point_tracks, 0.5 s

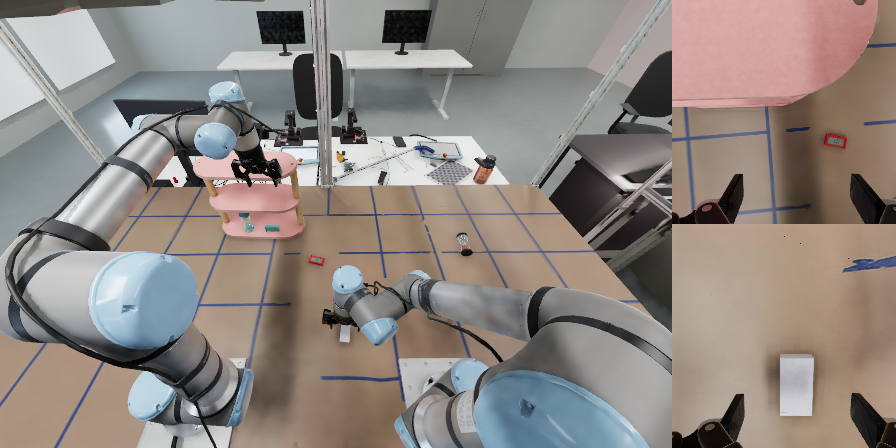R 31 351 857, 0 68 74, 99 8 -8, 88. L -244 -130 855, 7 58 82, 100 1 -9, 88. Camera 917, 0 -68 -73
0: (346.0, 312.8, 0.769)
1: (329.3, 325.9, 0.861)
2: (361.0, 329.4, 0.853)
10: (251.9, 157.4, 0.758)
11: (279.4, 185.5, 0.850)
12: (248.5, 185.4, 0.860)

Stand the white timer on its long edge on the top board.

0: (346.3, 315.1, 0.776)
1: (331.1, 328.1, 0.868)
2: (359.7, 331.4, 0.860)
